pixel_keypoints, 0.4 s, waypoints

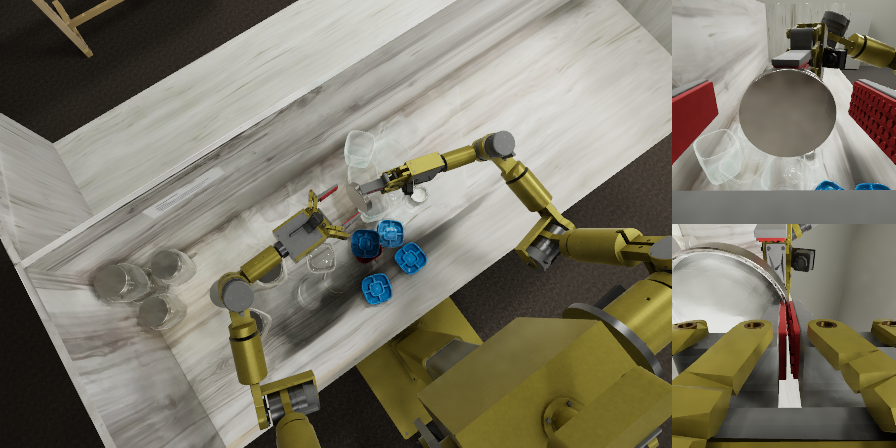R 75 -87 976, -92 33 -20, 10 -30 -95, 2. L 31 -59 974, 77 -58 27, 63 76 -17, 82. Camera 1257, 0 -22 -98

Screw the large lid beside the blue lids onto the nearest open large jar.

R572427499529450496530447504 L486496503537481503510431504
